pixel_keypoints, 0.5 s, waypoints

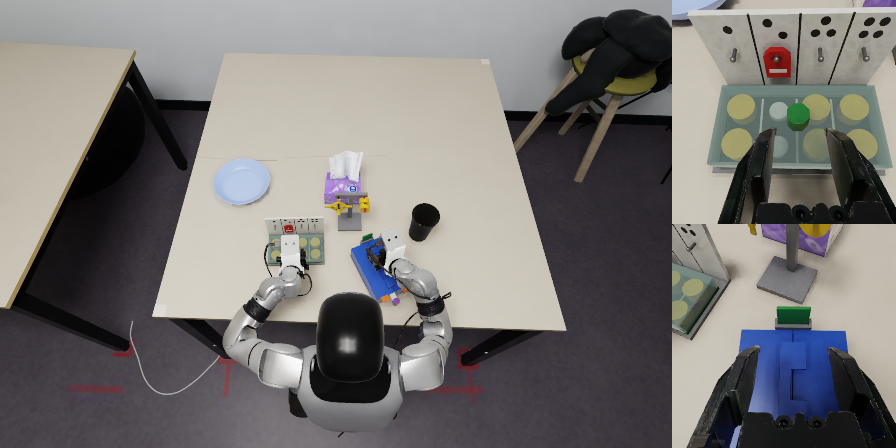R 115 65 1077, -34 -37 86, 91 -34 21, 51. L -121 76 1100, -4 -43 90, 100 -2 4, 36. Camera 1077, 1 -48 -87

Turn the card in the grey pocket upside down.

R551547542522525539541515537 L456573500469539500448540500
